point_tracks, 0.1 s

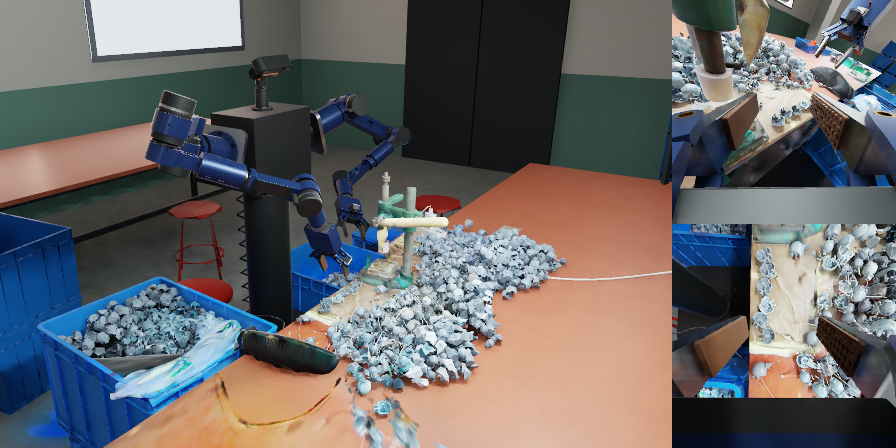R -1 135 1708, 24 71 66, 83 19 -52, 67. L 65 38 1974, 14 66 -74, -92 -19 -34, 53. Camera 860, 0 -94 -34
0: (325.1, 242.0, 1.629)
1: (323.3, 267.2, 1.731)
2: (348.6, 274.3, 1.686)
10: (349.5, 212.3, 2.063)
11: (345.3, 233.4, 1.962)
12: (365.2, 237.3, 1.987)

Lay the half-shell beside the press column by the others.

0: (325.7, 241.4, 1.627)
1: (323.6, 266.6, 1.729)
2: (349.7, 273.9, 1.682)
10: (349.6, 212.3, 2.063)
11: (345.2, 233.3, 1.962)
12: (365.4, 237.3, 1.987)
